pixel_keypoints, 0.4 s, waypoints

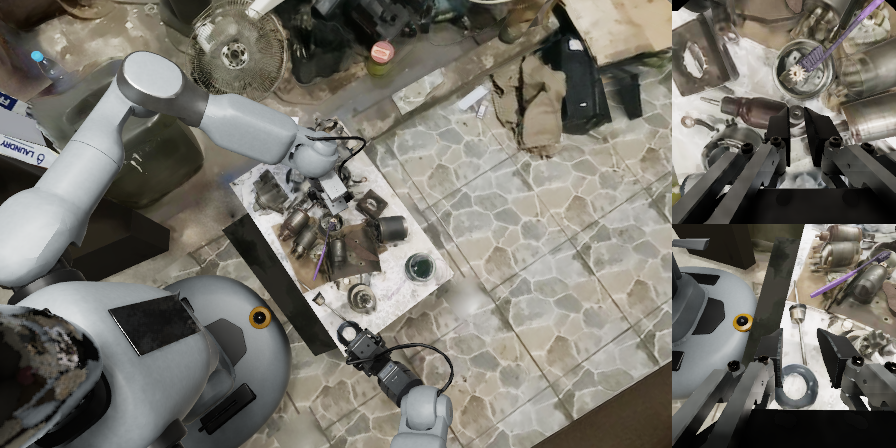R 21 262 1121, -55 -40 73, 70 -69 15, 32. L -20 -52 1242, 8 35 93, -85 51 -12, 16. Camera 1288, 2 -21 -98

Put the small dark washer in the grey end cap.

R537699500500669500516642501 L491461515491489514497484513
